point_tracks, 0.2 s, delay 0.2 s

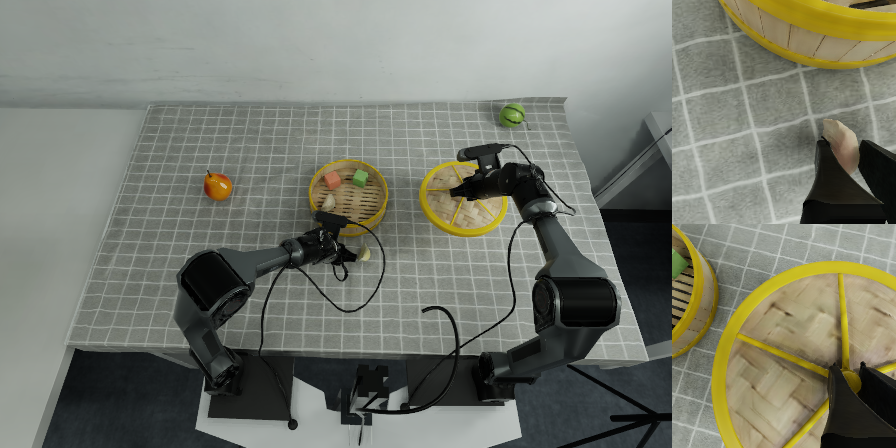R 322 -86 926, -10 0 99, 97 -21 10, 15. L -12 76 995, 11 15 98, 96 24 -14, 24. Camera 942, -1 -47 -88
0: (492.9, 183.6, 0.807)
1: (461.1, 190.2, 0.925)
2: (474.3, 187.3, 0.928)
10: (325.2, 249.1, 0.877)
11: (339.3, 255.1, 0.992)
12: (323.3, 251.0, 0.998)

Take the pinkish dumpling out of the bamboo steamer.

0: (492.9, 183.6, 0.807)
1: (463.9, 189.6, 0.925)
2: (471.6, 187.9, 0.927)
10: (324.9, 250.5, 0.883)
11: (341.4, 257.2, 0.997)
12: (320.4, 251.8, 1.005)
